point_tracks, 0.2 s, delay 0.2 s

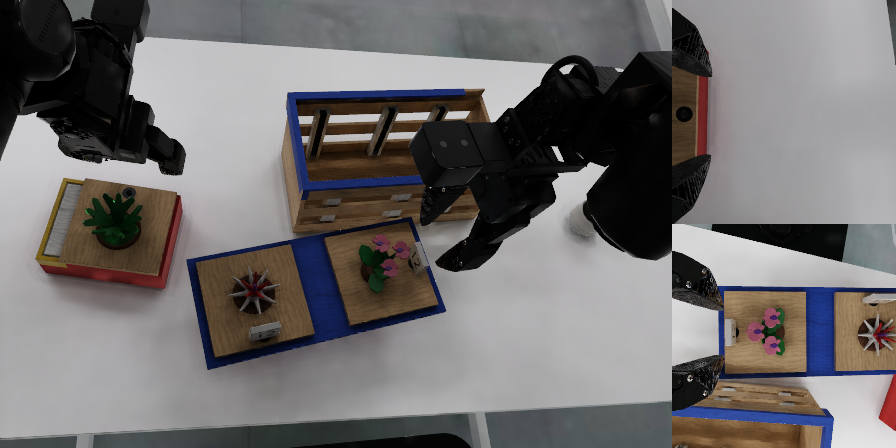R 115 20 675, -37 46 81, -28 -88 38, 47. L -259 -74 738, -15 19 97, 98 15 12, 76. Camera 735, 17 -44 -88
0: (494.7, 188.2, 0.578)
1: (444.2, 267.0, 0.662)
2: (424.6, 215.6, 0.688)
10: (111.9, 134.3, 0.621)
11: (171.5, 172.0, 0.743)
12: (95.0, 159.7, 0.732)

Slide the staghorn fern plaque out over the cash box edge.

0: (494.7, 188.4, 0.579)
1: (443.9, 266.5, 0.663)
2: (424.8, 215.9, 0.688)
10: (112.9, 147.2, 0.642)
11: (170.8, 182.5, 0.764)
12: (96.1, 170.7, 0.752)
